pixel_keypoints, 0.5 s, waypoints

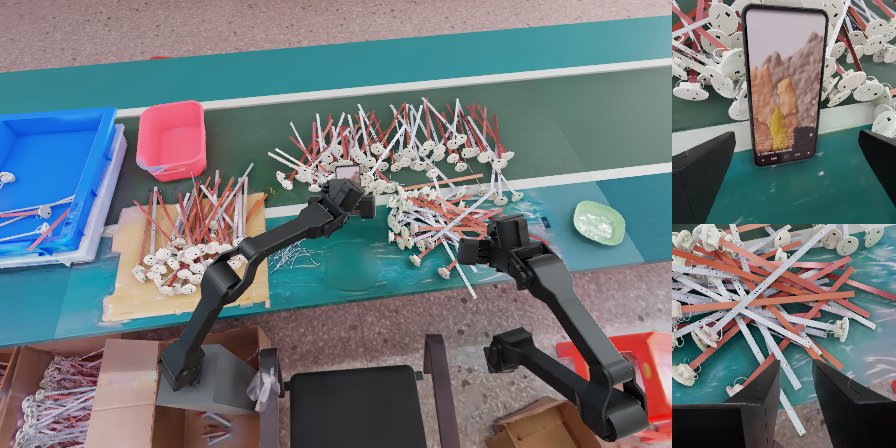R 390 64 908, 6 -13 99, 99 9 -5, 22. L 31 -70 1052, 21 -32 92, 98 1 -22, 86. Camera 976, -1 -50 -87

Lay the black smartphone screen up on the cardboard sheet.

R670553500641536500661538500 L505474549529457546495457542
